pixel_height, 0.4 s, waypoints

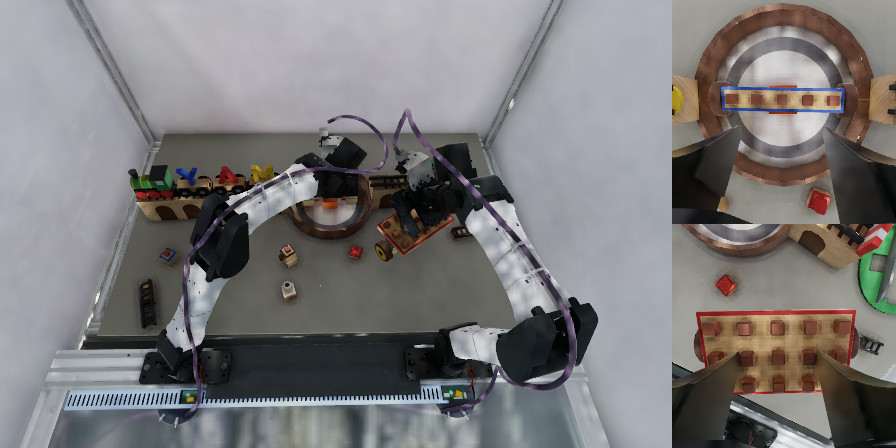R 198 691 470, -29 81 51, 81 -7 58, 78. L -2 782 623, -3 72 70, 100 -1 6, 84. Camera 902, 1 84 54, 100 -2 0

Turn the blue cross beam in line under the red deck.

R415222203495499503459 L331188120500500500501
